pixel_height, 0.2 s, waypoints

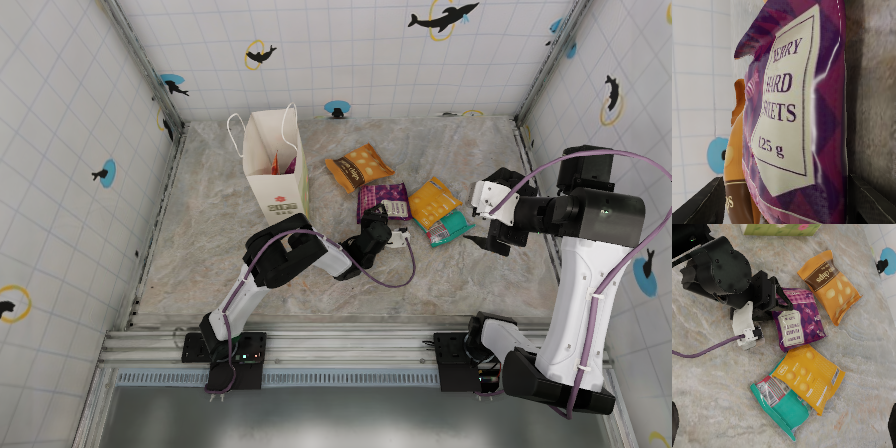R 240 594 354, -52 69 49, 26 -42 87, 96. L 96 909 536, 31 34 89, 2 93 -37, 55. Camera 943, -3 87 49, 100 3 0

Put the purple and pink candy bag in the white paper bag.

R476211349500500500500 L380213030498499503501
